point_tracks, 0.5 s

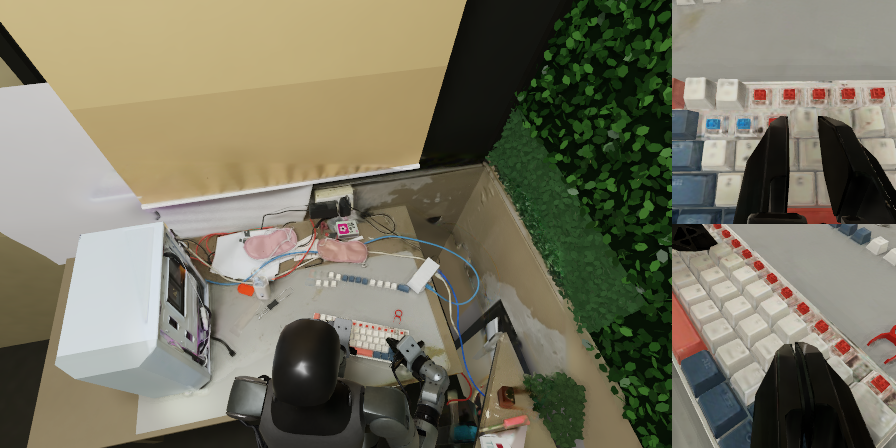R 158 344 1089, -62 -34 71, 72 -60 35, 0. L 21 315 1107, 16 -29 94, 98 19 -10, 17. Camera 1145, 1 -52 -85
0: (421.7, 366.1, 1.004)
1: (387.4, 343.6, 1.085)
2: (392.0, 338.8, 1.092)
10: (336.8, 354.9, 0.993)
11: (349.2, 331.1, 1.105)
12: (337.0, 328.3, 1.108)

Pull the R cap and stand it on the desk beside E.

0: (421.8, 367.9, 1.006)
1: (387.6, 345.8, 1.088)
2: (392.1, 341.0, 1.095)
10: (337.5, 354.2, 0.984)
11: (350.2, 330.5, 1.095)
12: (338.0, 327.6, 1.099)
